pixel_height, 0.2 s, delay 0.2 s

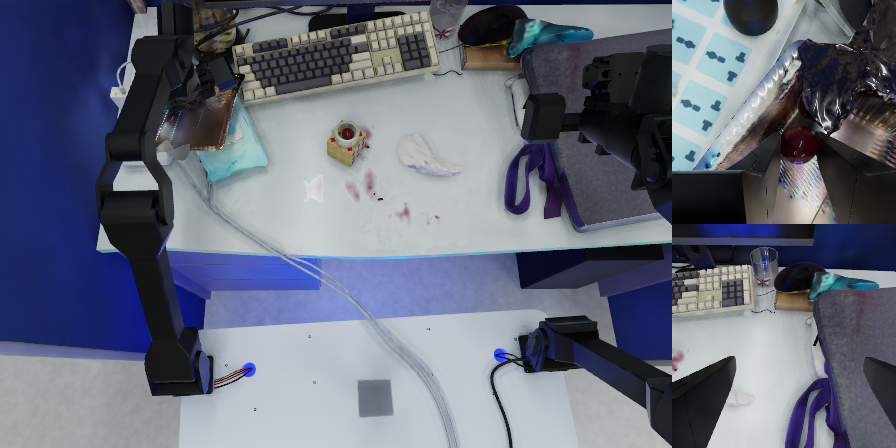R 340 558 373, -6 65 76, 100 2 7, 86. L -296 774 527, -20 92 34, 88 2 47, 22. Camera 835, 0 95 31, 100 0 0

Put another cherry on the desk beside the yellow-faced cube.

R568102277 L190096074
